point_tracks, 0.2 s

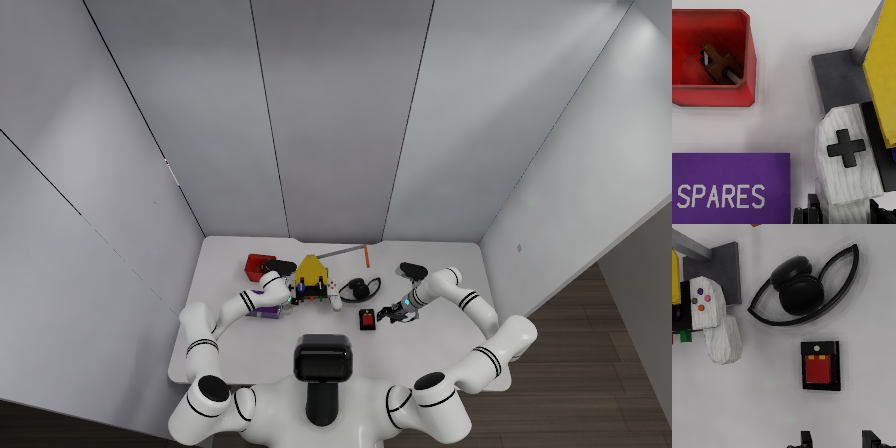R 170 319 1222, -39 53 75, 92 22 32, 46. L -173 288 1317, 1 35 94, 99 11 -5, 37. Camera 1337, 1 -57 -82
0: (405.6, 305.9, 1.131)
1: (377.9, 317.4, 1.211)
2: (395.0, 320.1, 1.232)
10: (283.7, 297.7, 1.205)
11: (296.2, 304.1, 1.316)
12: (280.6, 302.2, 1.319)

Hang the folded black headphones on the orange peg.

0: (405.6, 305.9, 1.131)
1: (377.9, 317.4, 1.211)
2: (394.9, 320.1, 1.232)
10: (284.5, 294.7, 1.211)
11: (291.9, 300.8, 1.323)
12: (286.5, 300.1, 1.324)
